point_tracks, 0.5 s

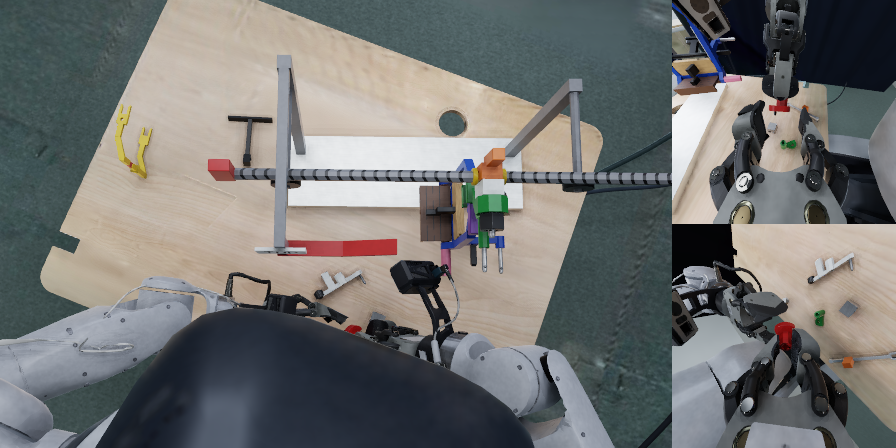R 39 162 927, -71 -8 70, 70 5 71, 16. L 3 162 938, 98 14 11, -12 98 -14, 44. Camera 1092, 0 -16 -99
0: (433.3, 357.6, 0.843)
1: (355.3, 339.8, 0.914)
2: (372.4, 338.0, 0.940)
10: (254.2, 328.3, 0.924)
11: (335.7, 360.9, 0.934)
12: (341.0, 315.7, 0.943)

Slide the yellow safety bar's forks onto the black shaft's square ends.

0: (450.7, 399.4, 0.830)
1: (398.9, 345.9, 0.924)
2: (411.4, 340.8, 0.929)
10: (215.9, 315.9, 0.913)
11: (297.2, 349.7, 0.935)
12: (304.3, 304.3, 0.938)
